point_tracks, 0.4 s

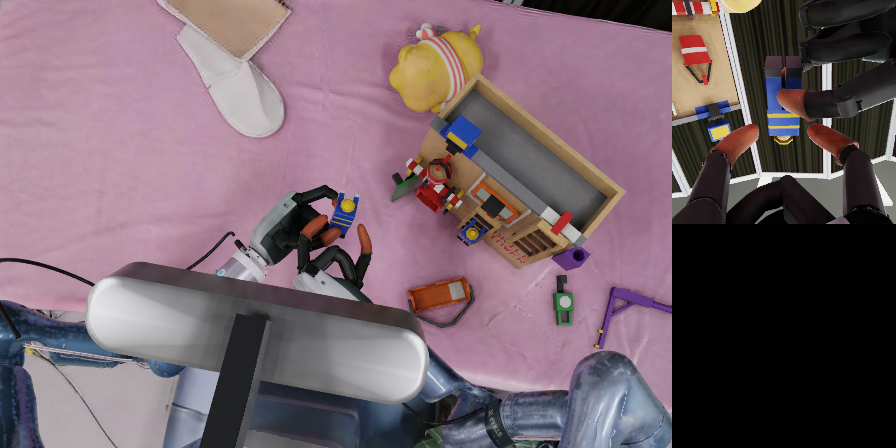R 8 2 851, 23 -94 23, -96 -26 -7, 43, tips 29 98 122, 23 133 140, 4 69 73, -14 77 67, -32 79 67. L 5 -3 887, 91 2 -42, 23 -86 46, 22, tips -18 96 114, -2 117 148, 7 71 81, 25 77 72, 45 80 77. Camera 1111, 0 -18 -98
0: (320.7, 310.4, 0.823)
1: (363.4, 231.2, 0.853)
2: (319.5, 219.5, 0.849)
3: (0.029, 0.098, 0.122)
4: (0.023, 0.133, 0.140)
5: (0.004, 0.069, 0.073)
6: (-0.014, 0.077, 0.067)
7: (-0.032, 0.079, 0.067)
10: (267.8, 221.0, 0.938)
11: (342.8, 209.8, 0.897)
12: (336.2, 234.9, 0.877)
13: (-0.018, 0.096, 0.114)
14: (-0.002, 0.117, 0.148)
15: (0.007, 0.071, 0.081)
16: (0.025, 0.077, 0.072)
17: (0.045, 0.080, 0.077)

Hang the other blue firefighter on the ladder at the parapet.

0: (321.9, 303.9, 0.824)
1: (366.7, 225.5, 0.855)
2: (318.7, 212.6, 0.849)
4: (0.023, 0.132, 0.140)
10: (267.6, 220.9, 0.938)
11: (340.9, 216.3, 0.892)
12: (337.7, 228.2, 0.883)
14: (-0.002, 0.116, 0.147)
